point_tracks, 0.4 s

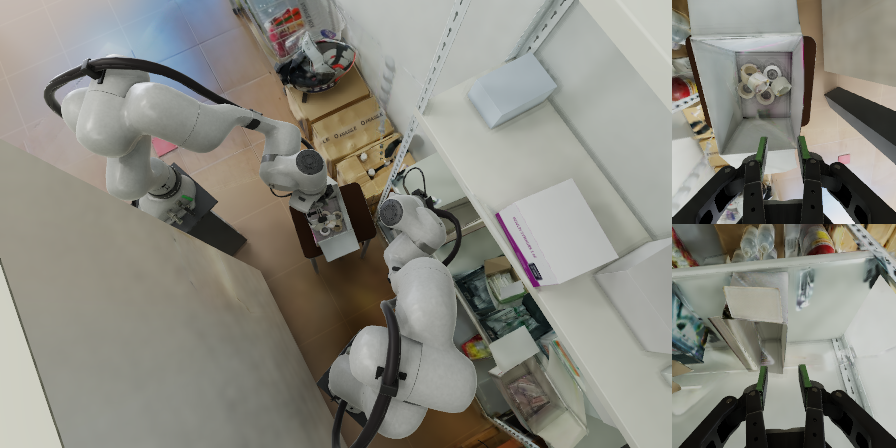R 323 -49 1227, 54 -6 84, -42 -88 21, 42. L -78 -73 1267, -3 24 97, -94 33 -11, 40. Camera 2141, -1 -23 -97
0: (421.6, 209.9, 1.126)
1: (438.9, 217.3, 1.220)
2: (429.9, 200.8, 1.233)
10: (312.0, 190.9, 1.150)
11: (304.7, 205.3, 1.263)
12: (321.4, 199.6, 1.270)

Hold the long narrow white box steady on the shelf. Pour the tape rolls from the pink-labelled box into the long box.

0: (422.3, 210.0, 1.149)
1: (439.3, 217.6, 1.243)
2: (430.6, 201.2, 1.256)
10: (309.5, 198.4, 1.159)
11: (302.7, 212.0, 1.272)
12: (319.1, 206.4, 1.278)
